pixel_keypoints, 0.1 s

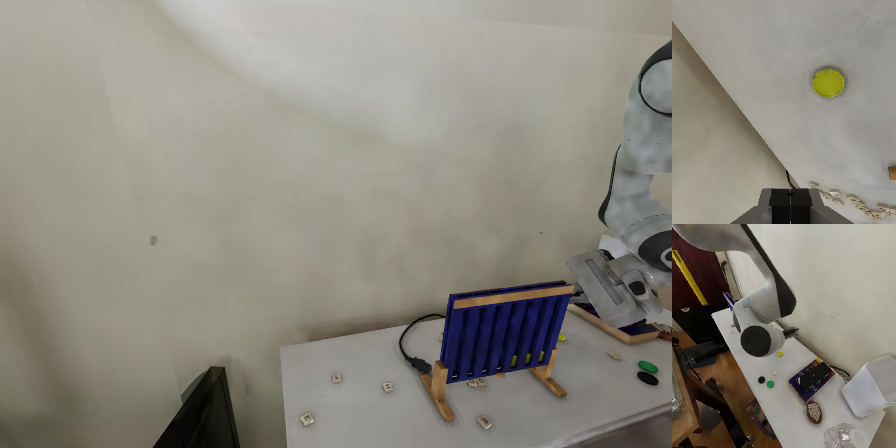R 613 191 711, -59 55 59, -21 60 -77, 0. Camera 531, 0 -95 -31

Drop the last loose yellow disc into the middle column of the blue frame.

R787582502726598523736625479
